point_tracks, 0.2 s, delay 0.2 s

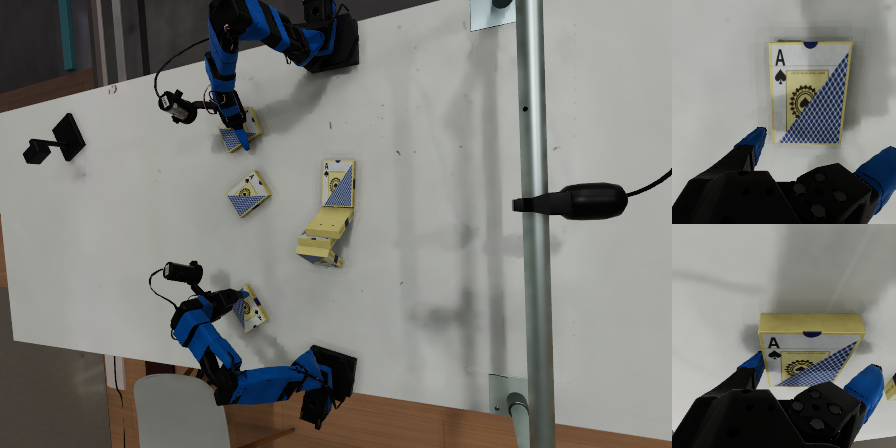R -217 -221 747, -10 12 99, 39 92 -8, 77. L -211 163 741, 42 -2 91, -76 54 36, 84. Camera 645, -36 7 -93
0: (224.6, 95.8, 0.628)
1: (228.6, 103.1, 0.750)
2: (245.0, 143.0, 0.743)
10: (194.9, 313.1, 0.632)
11: (223.6, 309.8, 0.760)
12: (255.0, 287.5, 0.722)

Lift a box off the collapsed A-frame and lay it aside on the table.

0: (222.5, 93.6, 0.625)
1: (226.8, 99.3, 0.748)
2: (243.9, 142.6, 0.740)
10: (191.0, 315.5, 0.616)
11: (219.2, 310.7, 0.745)
12: (251.6, 287.0, 0.709)
